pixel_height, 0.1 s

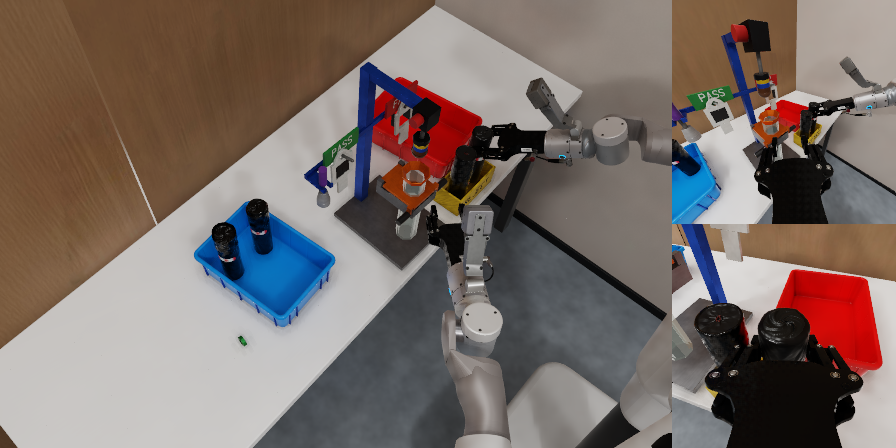R 311 1041 887, -83 42 36, 40 -1 92, 42. L 206 962 654, -7 17 98, 100 0 7, 44. Camera 1183, 0 84 55, 100 0 0

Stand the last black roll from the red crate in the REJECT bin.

R481144134500500500458 L448211221500500500501
